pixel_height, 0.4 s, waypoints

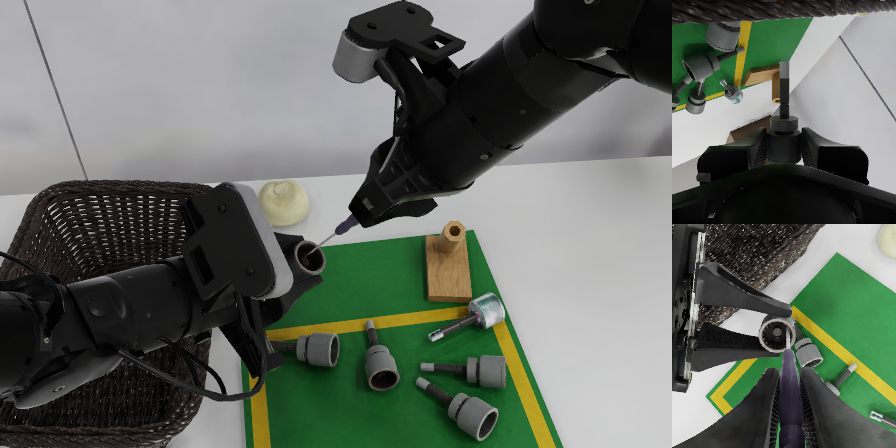R 27 349 371, -54 82 20, 59 19 78, 10. L -33 427 378, 66 42 62, -43 -47 77, 30. Camera 583, 0 71 71, 100 0 0

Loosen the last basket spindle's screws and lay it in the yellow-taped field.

R372206231542436483490 L297266156500500500470
